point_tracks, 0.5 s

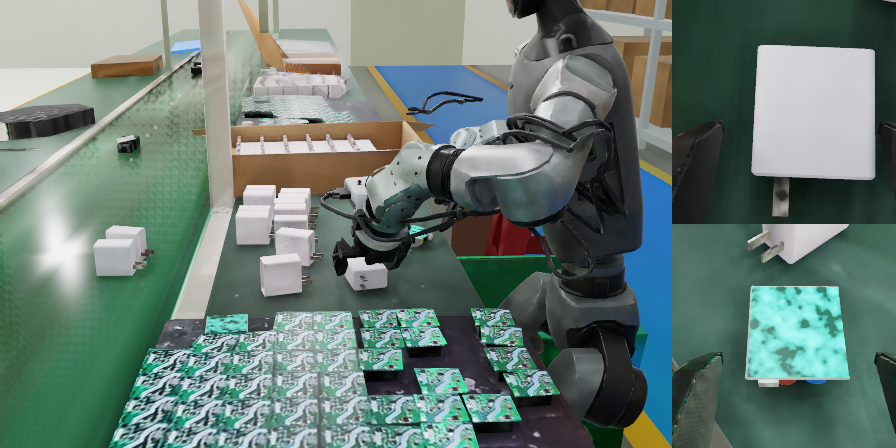R 141 -3 1130, -49 74 -46, -81 -18 56, 61. L 40 60 963, -15 54 83, 97 -10 24, 65. Camera 404, 0 -94 -33
0: (455.3, 169.0, 1.185)
1: (447.1, 227.0, 1.108)
2: (402.4, 217.7, 1.153)
10: (383.5, 219.4, 0.863)
11: (395.3, 264.4, 0.973)
12: (335.3, 271.7, 0.952)

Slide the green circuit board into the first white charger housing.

0: (454.5, 174.7, 1.185)
1: (437.7, 231.0, 1.115)
2: (408.7, 224.6, 1.145)
10: (383.9, 226.6, 0.867)
11: (387.1, 271.8, 0.973)
12: (346.2, 276.6, 0.960)
